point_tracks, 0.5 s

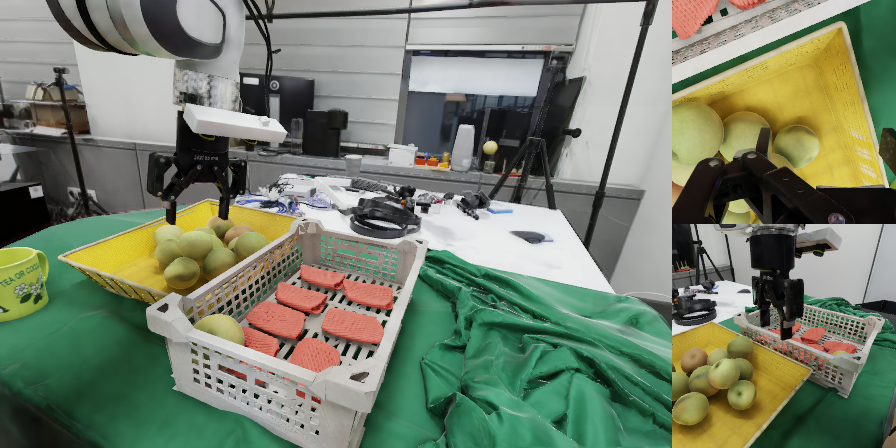R -221 -6 525, -18 94 28, -67 10 -74, 81. Camera 357, 5 -94 -34
0: (203.1, 144.7, 0.491)
1: (227.3, 217.7, 0.562)
2: (165.5, 223.2, 0.488)

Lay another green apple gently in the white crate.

0: (193.0, 147.6, 0.555)
1: (221.4, 211.2, 0.629)
2: (165.3, 218.6, 0.559)
